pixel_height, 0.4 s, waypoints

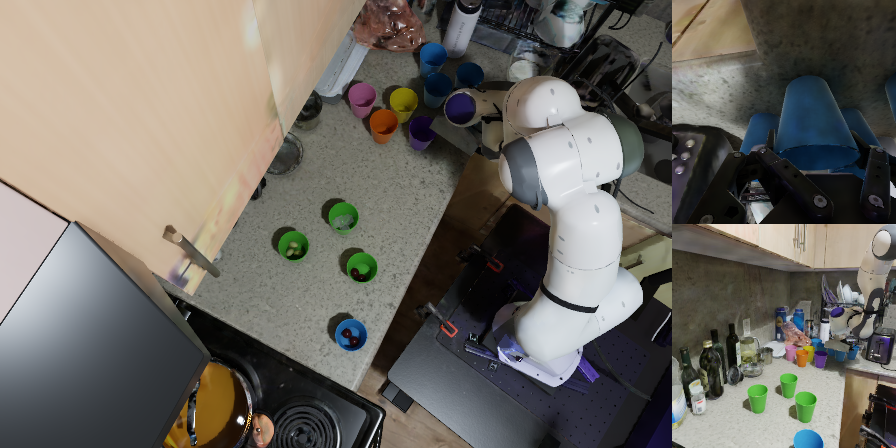R 398 1360 746, 35 82 46, -79 -1 61, 78. Camera 1424, 0 96 28, 100 0 0

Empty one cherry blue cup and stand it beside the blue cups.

R478106064500500500510
